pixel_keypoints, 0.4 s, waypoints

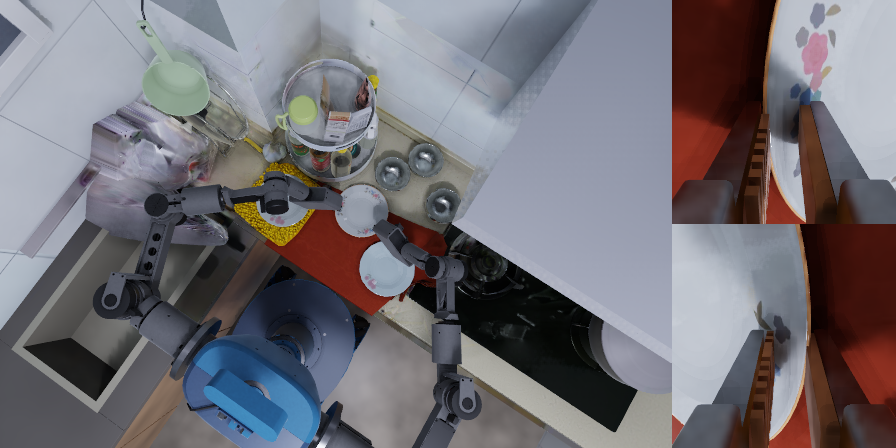R 132 23 1298, -41 -30 86, 55 67 50, 9. L -1 -50 1308, 55 23 80, 82 5 -58, 8. Camera 1308, 0 -15 -99

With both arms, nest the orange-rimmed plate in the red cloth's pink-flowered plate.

R562530494540507497542513493 L477460494502477497498476493
